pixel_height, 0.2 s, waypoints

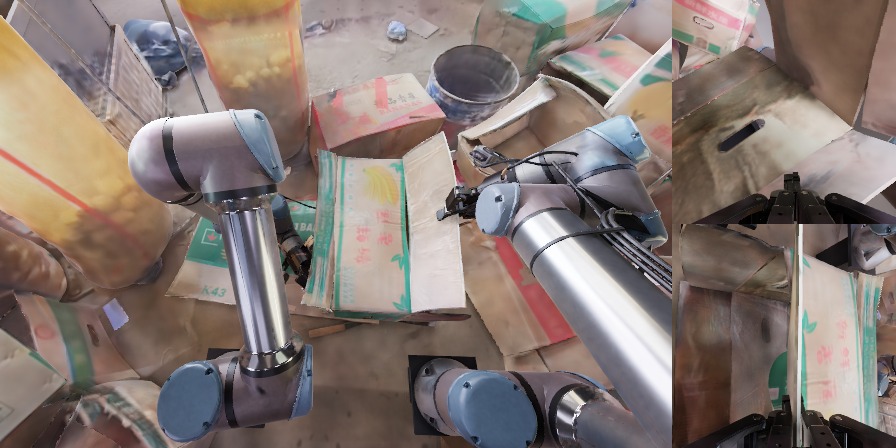R 238 565 285, -57 82 3, -82 -58 6, 5. L -40 769 131, 53 -20 -82, -57 -81 -17, 0. Camera 945, -1 91 42, 100 1 0

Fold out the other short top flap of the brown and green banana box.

R443215381500500500495 L318304174500500500499
